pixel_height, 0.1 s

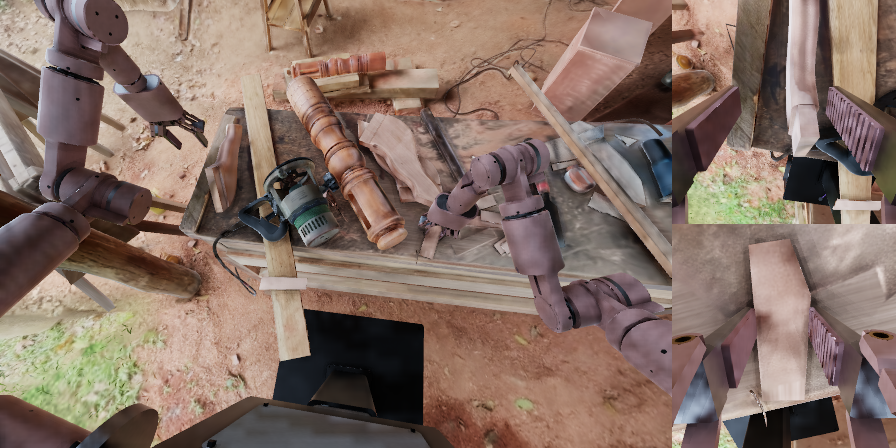R 224 723 271, 2 100 6, 92 0 -39, 36. L -403 537 457, -1 100 7, 100 0 5, 61. Camera 740, -6 92 39, 100 7 0

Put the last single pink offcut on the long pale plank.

R434233019517500493489 L192144203500500500501
